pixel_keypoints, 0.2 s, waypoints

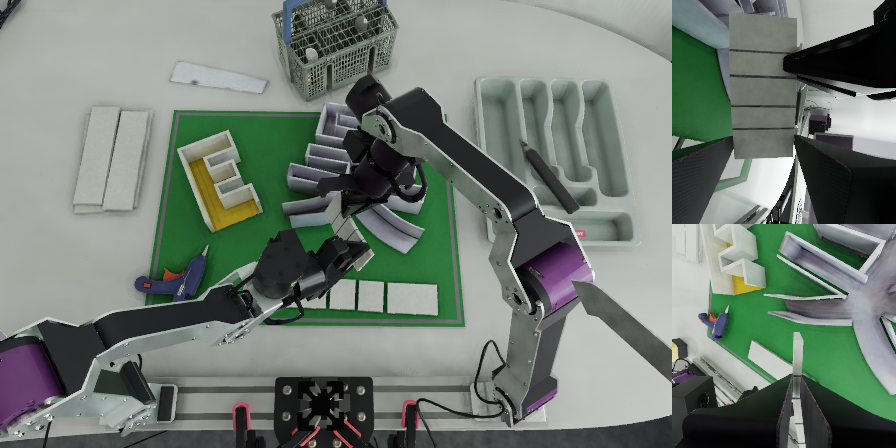R 18 -18 780, -38 52 76, 86 -11 50, 7. L 32 53 770, 76 -28 58, 38 -53 -76, 54. Camera 861, 1 -35 -94

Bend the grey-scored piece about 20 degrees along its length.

R547417503508483506519482500 L460587500524541520515555480
